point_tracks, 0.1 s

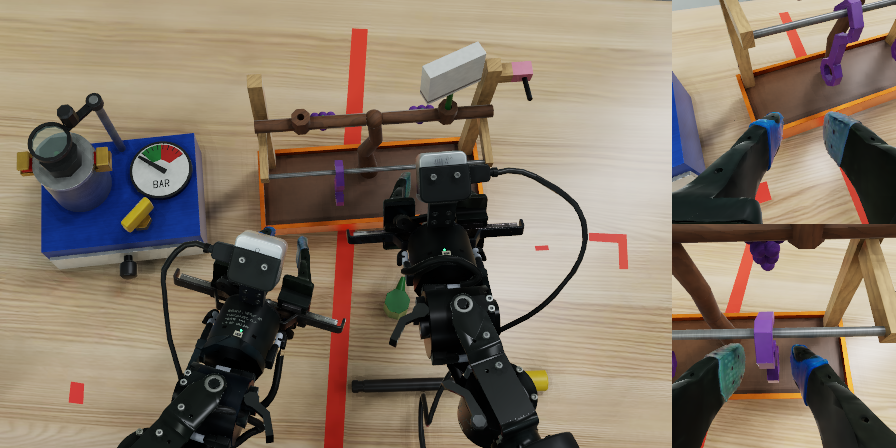R 91 -47 858, -6 -65 75, 100 -6 3, 28. L -51 16 842, 27 -71 66, 96 27 -9, 27. Camera 910, 0 -33 -94
0: (442.8, 258.8, 0.768)
1: (401.1, 180.1, 0.858)
2: (447.6, 177.2, 0.859)
10: (245.1, 334.0, 0.763)
11: (307.6, 246.1, 0.840)
12: (263.0, 233.2, 0.844)

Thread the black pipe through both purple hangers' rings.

0: (454.7, 284.7, 0.747)
1: (408.3, 203.5, 0.838)
2: (455.8, 199.7, 0.839)
10: (239.4, 343.9, 0.763)
11: (313.9, 267.2, 0.842)
12: (271.4, 247.1, 0.847)
